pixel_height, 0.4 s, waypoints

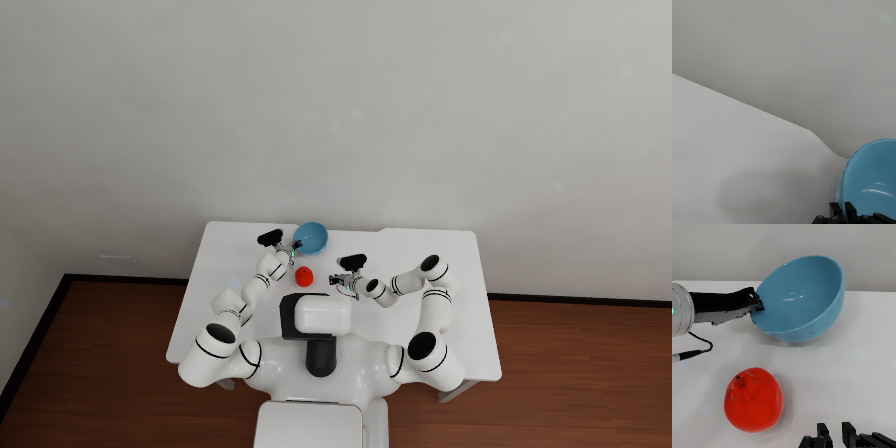R -28 1254 604, -45 74 50, 89 30 35, 17. L -192 1278 772, 9 70 70, 92 -33 22, 6. Camera 1344, -1 83 56, 100 2 0

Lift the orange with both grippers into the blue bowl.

R334277089500500500499 L291253060499499500494
